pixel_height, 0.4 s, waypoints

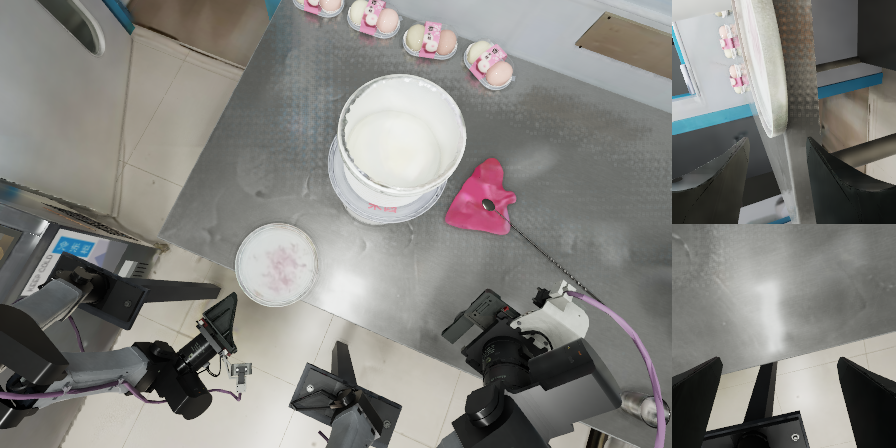R 237 585 -65, 35 82 45, 79 0 -62, 86. L -228 805 -22, 70 31 64, -24 95 -20, 42. Camera 824, 0 98 19, 100 0 0

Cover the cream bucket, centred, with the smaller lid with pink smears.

R485333238500500500501 L236309007512494485499
